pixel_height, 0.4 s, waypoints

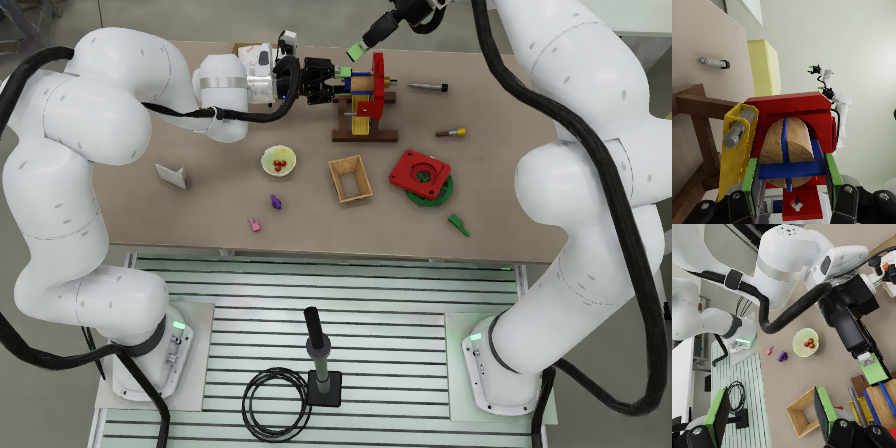R 45 766 680, -74 58 -34, 18 65 74, 76. L 37 933 745, 100 -1 4, -1 -100 0, 60. Camera 1076, 1 92 38, 100 -1 0

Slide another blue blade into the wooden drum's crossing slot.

R355053310499500501501 L350082142501500499459
